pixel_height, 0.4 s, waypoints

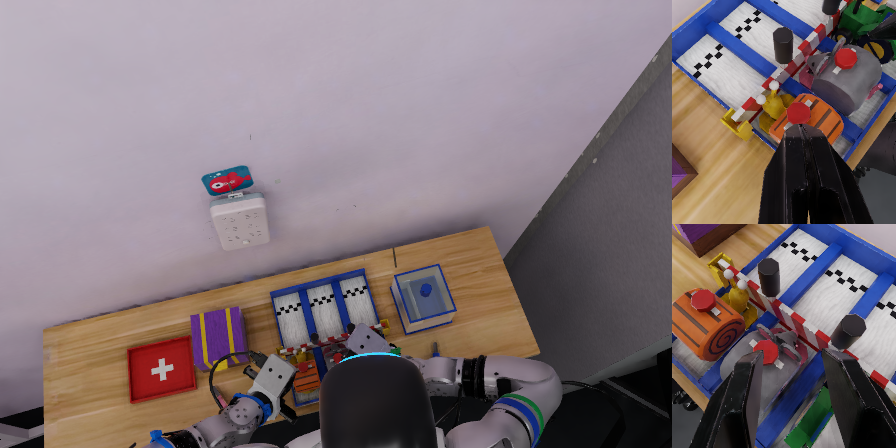R 14 1061 259, -63 65 43, 56 0 83, 35. L -97 1050 213, 42 66 62, 82 0 -57, 0. Camera 1159, -1 90 44, 100 1 0

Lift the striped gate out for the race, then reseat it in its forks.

R366334102506492509501 L277374134507487496500
